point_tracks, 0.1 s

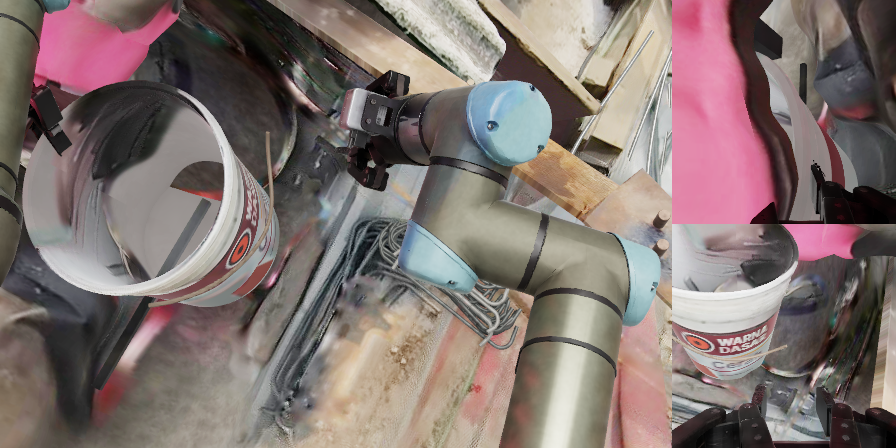R 21 -115 942, -44 -9 89, 22 -98 1, 44. L -402 -119 1073, 35 75 56, -72 -17 67, 31. Camera 1242, 0 -37 -93
0: (402.3, 130.7, 0.835)
1: (347.0, 157.4, 0.942)
2: (358.3, 107.4, 0.942)
10: (3.6, 68.1, 1.006)
11: (46.0, 139.1, 1.090)
12: (62.8, 142.4, 1.056)

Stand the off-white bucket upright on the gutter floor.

0: (402.3, 130.6, 0.835)
1: (347.1, 157.2, 0.942)
2: (358.2, 107.6, 0.942)
10: (2.6, 67.6, 1.007)
11: (46.0, 138.4, 1.092)
12: (62.1, 141.5, 1.057)
